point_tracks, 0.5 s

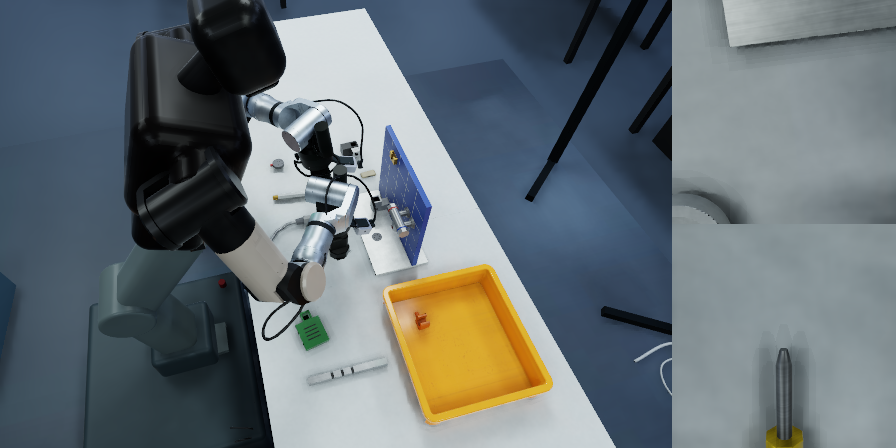R -3 74 1283, 1 59 81, 35 76 -55, 21. L -34 -108 1337, 16 55 82, 12 82 -56, 36. Camera 1114, 0 -59 -81
0: (334.2, 225.3, 1.186)
1: (332.2, 244.7, 1.294)
2: (337.4, 256.3, 1.271)
10: (316.3, 160.0, 1.239)
11: (325.3, 194.5, 1.322)
12: (323.3, 179.7, 1.353)

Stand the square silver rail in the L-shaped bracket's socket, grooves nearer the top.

0: (332.8, 236.9, 1.121)
1: (337.7, 252.3, 1.235)
2: (333.6, 270.4, 1.204)
10: (319.7, 169.4, 1.224)
11: (328.0, 203.9, 1.307)
12: (324.9, 188.7, 1.339)
